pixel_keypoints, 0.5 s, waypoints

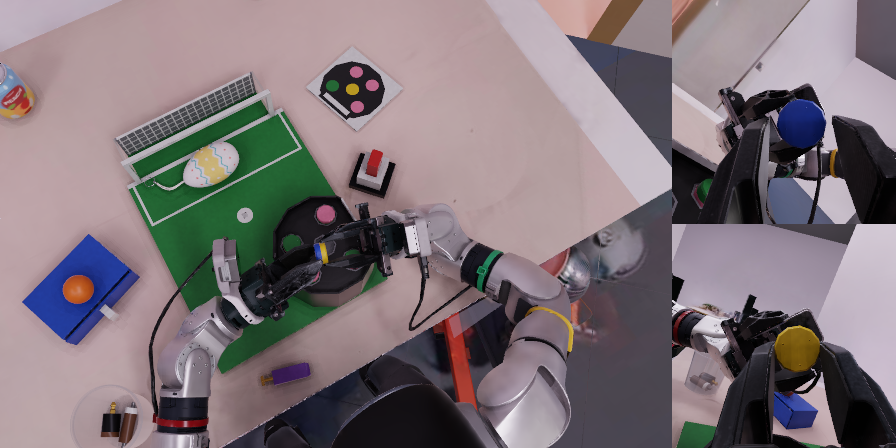R -7 35 752, -83 20 -53, -18 -98 -9, 26. L -29 43 748, 81 -56 -17, 15 47 -87, 35. Camera 915, 0 -32 -95

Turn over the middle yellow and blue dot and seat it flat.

R566512500496552499493529502 L385645506461590504457552509
